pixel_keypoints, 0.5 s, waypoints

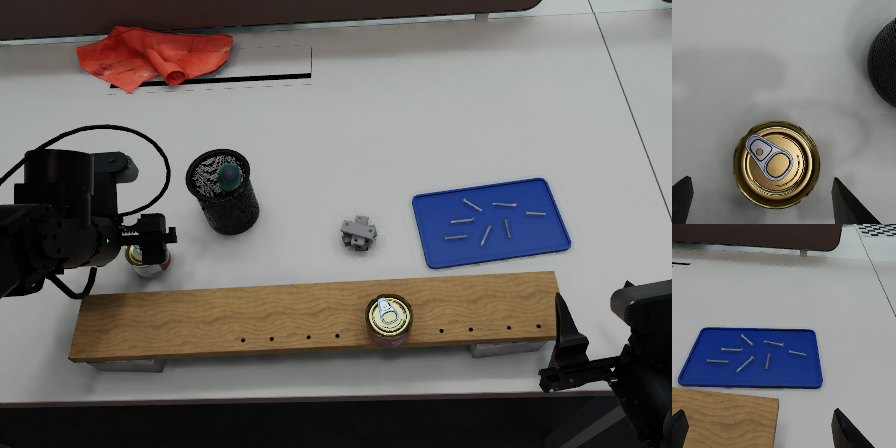R 264 77 571, -13 -69 72, 99 -17 2, 70. L -270 25 735, 5 5 100, 100 -5 -5, 66. Camera 691, -7 -53 -85

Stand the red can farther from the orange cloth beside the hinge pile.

R686725476600641527679615528 L158554345266552369191554373
